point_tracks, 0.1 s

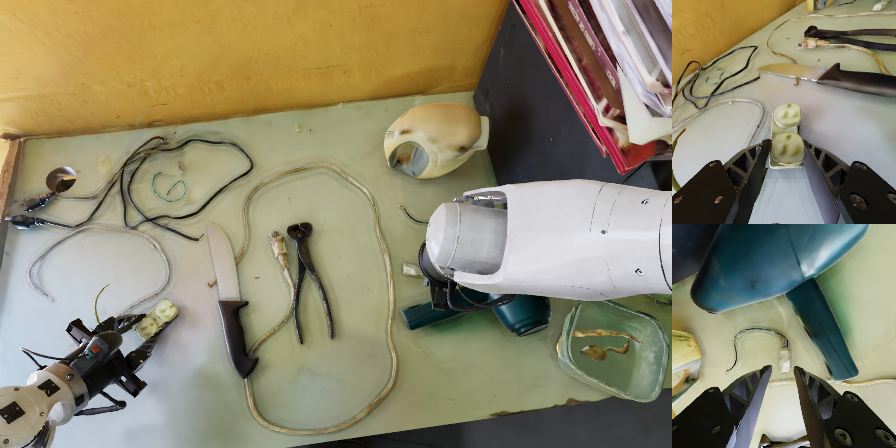R 155 67 759, 0 20 98, -18 96 -20, 29. L -320 175 775, 35 -30 89, 73 68 -6, 33. Camera 799, 0 -40 -91
0: (446.3, 254.7, 0.641)
1: (431.5, 250.0, 0.764)
2: (427.4, 279.2, 0.754)
10: (87.2, 369.1, 0.668)
11: (157.7, 338.9, 0.773)
12: (135.4, 317.1, 0.776)

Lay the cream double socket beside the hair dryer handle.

0: (446.2, 254.8, 0.641)
1: (431.5, 249.8, 0.764)
2: (427.2, 279.4, 0.754)
10: (77.8, 367.2, 0.645)
11: (144.8, 329.3, 0.751)
12: (136.2, 320.9, 0.752)
